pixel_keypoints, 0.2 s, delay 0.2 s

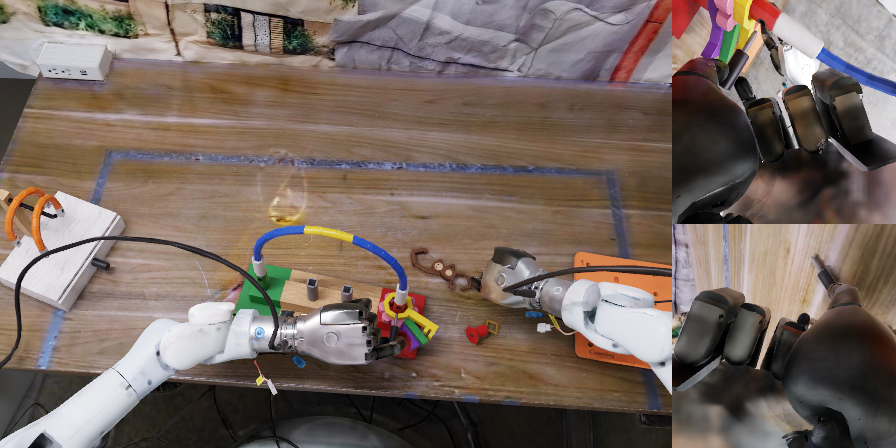R 296 109 1162, 23 10 97, 85 47 -25, 33, tips -2 -140 244, -2 -185 245, 9 -146 145, 33 -145 138, 48 -147 128. L 91 191 1065, 70 0 72, 69 -27 -67, 11, tips -33 158 228, -33 178 228, -13 155 133, 7 158 128, 24 168 121. Camera 1105, 0 -52 -86

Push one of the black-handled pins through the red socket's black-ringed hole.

R665593503654584502679602502 L505691500560675504551677497m500500500l500500500
